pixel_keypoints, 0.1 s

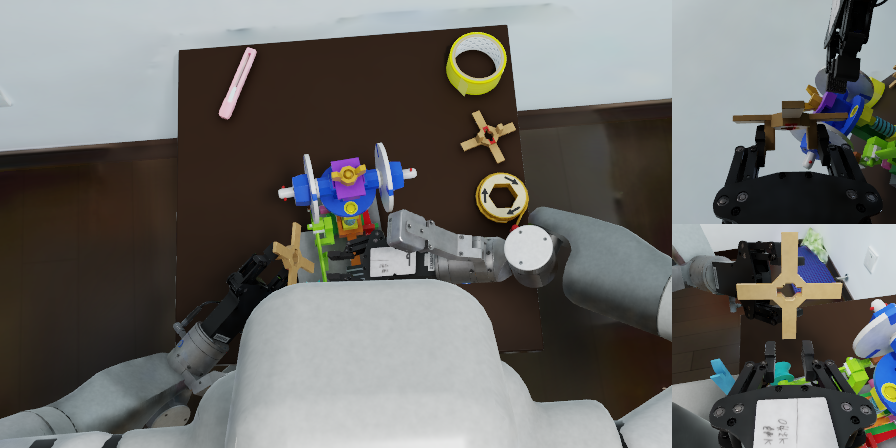R 5 57 1125, -95 6 31, 6 -94 35, 24. L -75 50 1117, 66 -74 -9, 48 33 81, 43. Camera 1291, 0 -28 -96

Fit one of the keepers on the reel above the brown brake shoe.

R592555499504586499506535500 L386654500454564495435547505
